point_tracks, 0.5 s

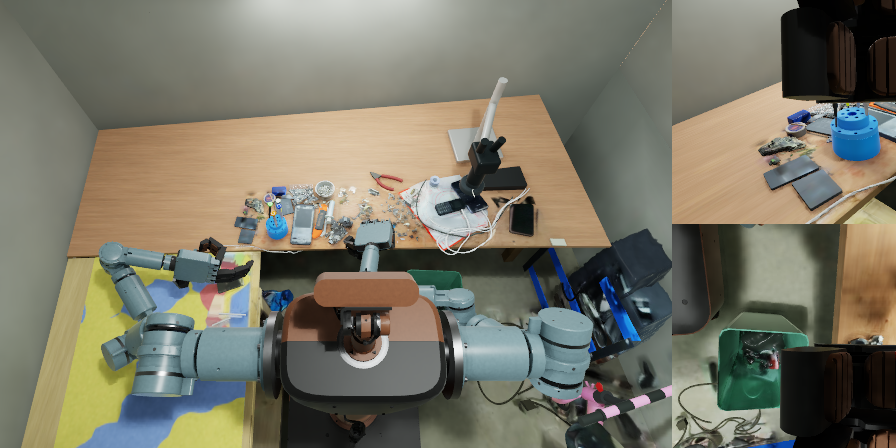R 116 83 1361, 18 72 67, -54 64 -55, 96, tips -75 -59 117, -107 -175 113, -77 -178 113, -14 -82 62, 5 -92 53. L -370 87 1256, -3 -64 77, 100 -3 1, 147, tips -81 47 121, -118 210 87, -92 222 82, -12 82 61, 8 92 53. Camera 1255, -2 -50 -87
0: (366.3, 222.8, 1.280)
1: (379.3, 237.4, 1.393)
2: (362.1, 261.2, 1.329)
3: (-0.075, -0.059, 0.117)
4: (-0.107, -0.175, 0.113)
5: (-0.077, -0.178, 0.113)
6: (-0.014, -0.082, 0.062)
7: (0.005, -0.092, 0.053)
10: (206.4, 281.9, 1.164)
11: (242.2, 251.6, 1.257)
12: (187.4, 253.2, 1.255)
13: (-0.081, 0.047, 0.121)
14: (-0.118, 0.210, 0.087)
15: (-0.092, 0.222, 0.082)
16: (-0.012, 0.082, 0.061)
17: (0.008, 0.092, 0.053)

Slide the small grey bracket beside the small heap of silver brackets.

0: (372.4, 205.3, 1.269)
1: (384.6, 220.4, 1.383)
2: (369.9, 244.7, 1.317)
3: (-0.075, -0.059, 0.118)
4: (-0.104, -0.170, 0.115)
5: (-0.077, -0.177, 0.113)
